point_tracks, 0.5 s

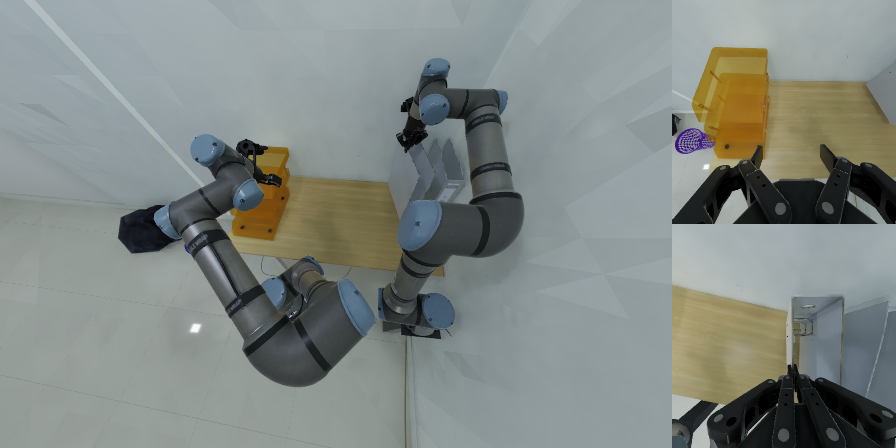R 315 -332 847, 5 43 90, 99 -12 0, 4. L -267 -155 756, 12 7 99, 99 7 -13, 88. Camera 963, -4 -52 -86
0: (415.6, 125.2, 0.739)
1: (404.1, 149.7, 0.847)
2: (409.5, 149.1, 0.847)
10: (251.7, 175.2, 0.637)
11: (281.6, 185.5, 0.749)
12: (256.0, 184.3, 0.763)

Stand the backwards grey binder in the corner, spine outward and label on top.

0: (400.8, 139.6, 0.749)
1: (391.4, 162.2, 0.856)
2: (395.4, 160.7, 0.859)
